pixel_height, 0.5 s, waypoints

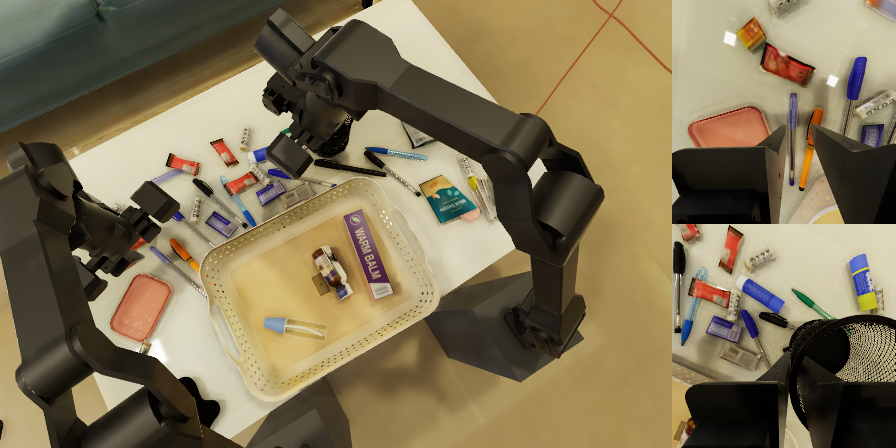R -39 546 298, -22 96 18, 59 -2 81, 3. L -314 585 111, -1 100 0, 61 1 79, 22. Camera 651, 0 97 26, 100 0 0

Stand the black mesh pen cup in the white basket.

R312136110497500499497 L145249067500500500501
